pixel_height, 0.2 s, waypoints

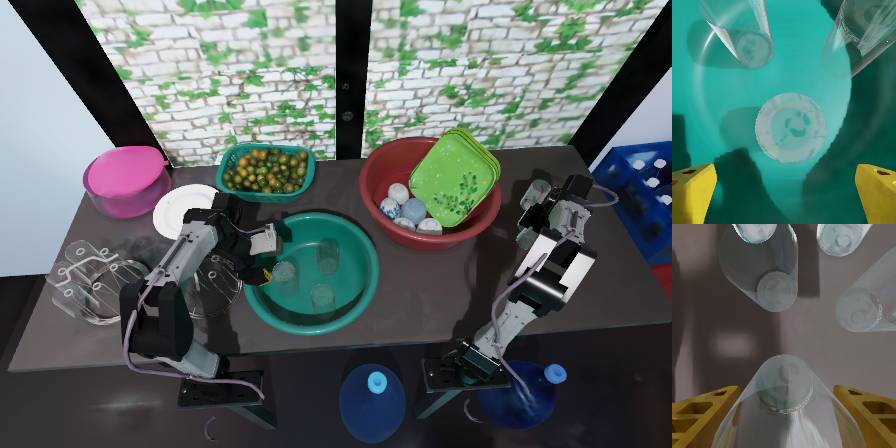R 553 869 577, 21 90 39, 80 7 -60, 53. L -202 840 464, 53 84 5, 8 1 -100, 83. Camera 995, -2 82 57, 100 3 0

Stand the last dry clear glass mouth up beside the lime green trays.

R538231109494497494459 L268262155500500500501
